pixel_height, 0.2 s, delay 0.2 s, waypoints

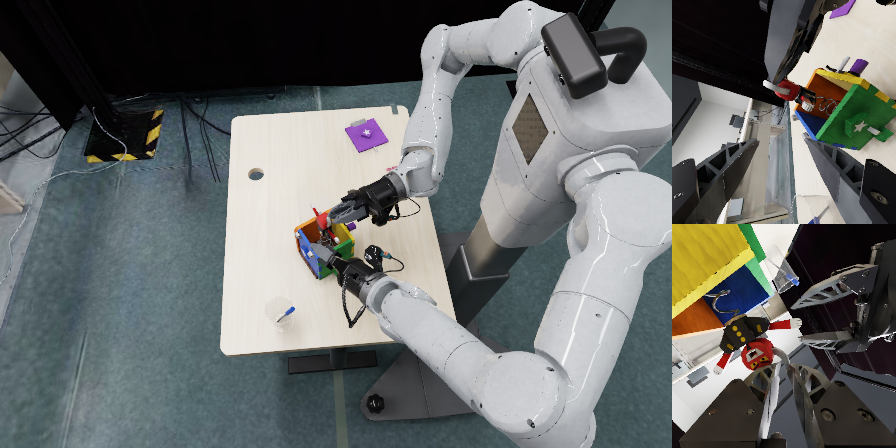R -12 847 515, -86 -1 -51, 44 -54 -72, 14. L -38 877 435, -66 34 67, 47 88 2, 59. Camera 1071, 0 86 50, 100 0 0

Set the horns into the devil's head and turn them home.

R337211231500500500499 L322247222505498491460
